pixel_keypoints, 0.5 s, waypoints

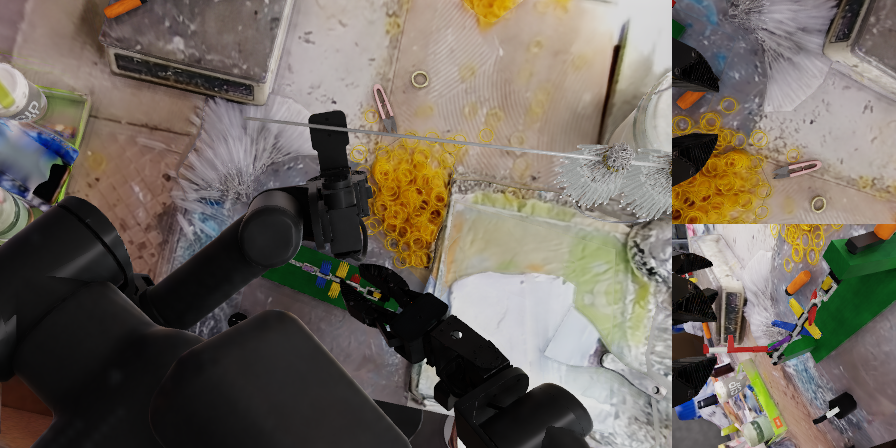R 31 85 998, -65 -44 62, -73 56 -38, 31. L 2 -68 1073, -2 -25 97, 99 -15 -2, 39. Camera 1229, 0 -16 -99

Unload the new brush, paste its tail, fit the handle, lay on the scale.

R575649506532569507504599503 L504466503521438502482447502
